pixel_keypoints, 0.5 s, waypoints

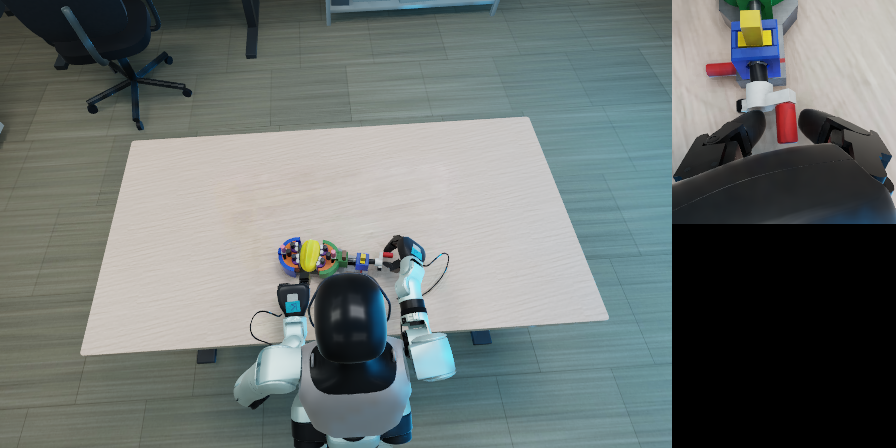R 150 98 1145, -59 29 75, 18 -86 47, 27, tips -11 64 126, -10 98 124, -47 42 56. L -90 176 1103, 14 -19 97, 14 -97 -21, 0, tips 8 77 122, 8 84 125, 46 40 54. Camera 1105, -2 -47 -88

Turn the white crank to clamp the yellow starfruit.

R593535498561564493562538497t500500500i500499500 L449612440461583447460593447t500500500i500501500m500500500
